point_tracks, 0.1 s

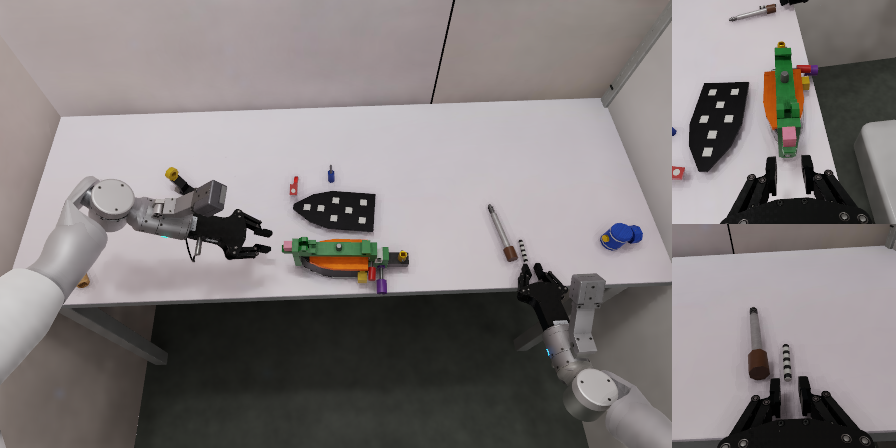R 390 90 907, -5 -72 69, 100 -5 2, 17. L -130 31 835, 86 23 45, -2 91 -42, 24. Camera 867, -1 -47 -88
0: (554.7, 321.6, 0.825)
1: (522.6, 269.6, 0.907)
2: (541.0, 268.6, 0.908)
10: (199.8, 226.5, 0.781)
11: (264.2, 252.3, 0.826)
12: (266.2, 230.2, 0.844)

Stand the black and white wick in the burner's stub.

0: (550.4, 310.9, 0.838)
1: (519.4, 260.4, 0.920)
2: (537.2, 259.4, 0.921)
10: (199.8, 226.5, 0.781)
11: (264.2, 252.4, 0.826)
12: (266.2, 230.2, 0.844)
